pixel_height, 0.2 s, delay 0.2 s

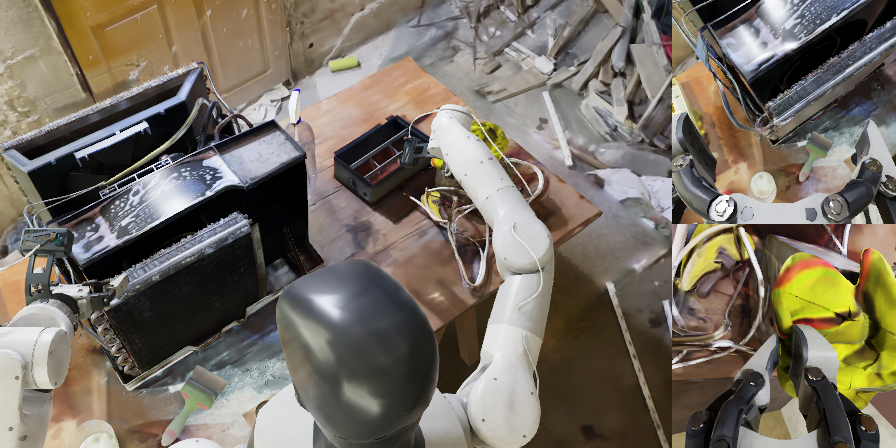R 284 1199 998, 20 91 37, 27 -42 87, 8. L -410 900 520, -2 57 82, 100 1 2, 126. Camera 1341, 0 82 57, 100 1 0

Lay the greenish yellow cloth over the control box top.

R455170137498500501492
